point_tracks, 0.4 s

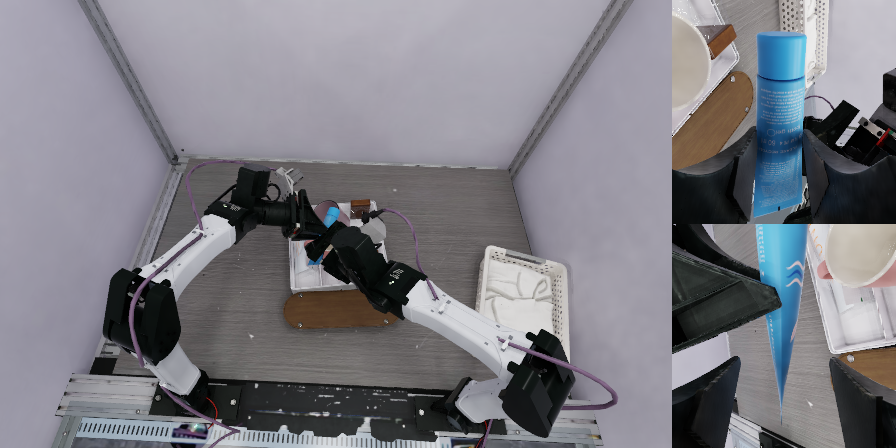R -35 66 823, -40 -34 85, 67 52 53, 64. L -31 19 848, 90 8 43, 43 -32 -85, 34. Camera 942, 0 -54 -84
0: (342.8, 277.7, 0.721)
1: (307.6, 243.8, 0.801)
2: (333.2, 261.6, 0.845)
10: (273.2, 228.3, 0.797)
11: (327.7, 228.7, 0.826)
12: (318.6, 235.5, 0.871)

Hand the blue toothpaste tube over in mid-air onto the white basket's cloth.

0: (342.7, 277.4, 0.721)
1: (313.8, 248.1, 0.811)
2: (327.3, 257.4, 0.835)
10: (273.1, 228.1, 0.796)
11: (324.7, 230.6, 0.839)
12: (321.3, 233.1, 0.856)
